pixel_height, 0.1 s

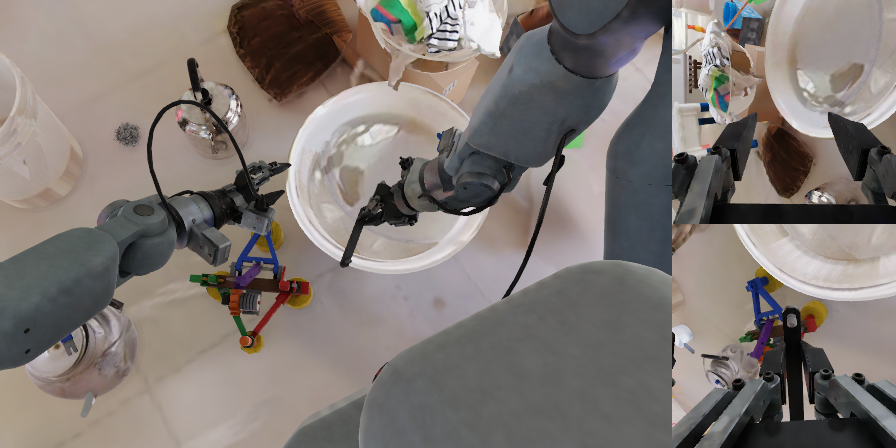R 50 844 285, -52 86 0, 79 47 -39, 14. L -96 803 350, 59 58 56, -27 80 -54, 59. Camera 1198, 0 95 31, 100 0 0

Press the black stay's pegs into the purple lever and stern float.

R363220354500500500486 L297186391515523507501
